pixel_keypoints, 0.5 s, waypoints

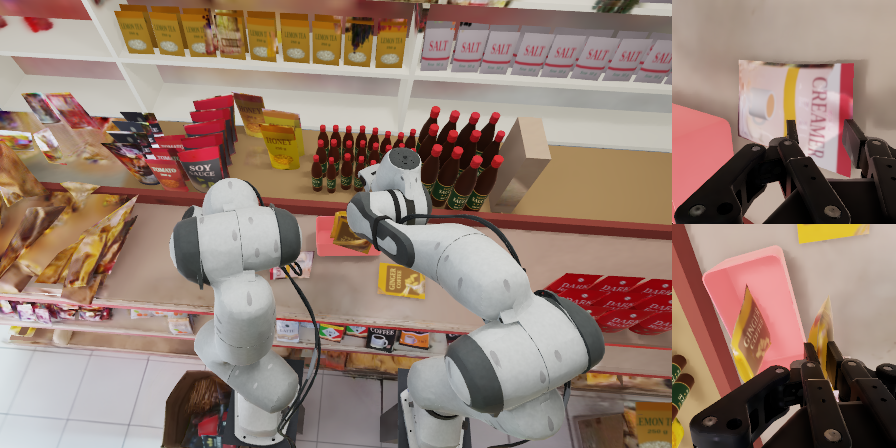R 95 6 1148, -15 43 89, -25 85 -46, 12. L -210 122 1310, 55 41 73, -84 28 47, 40. Camera 1250, 1 -50 -87

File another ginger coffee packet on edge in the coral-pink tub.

R531456519526475519525484526 L411535499431558498443553501
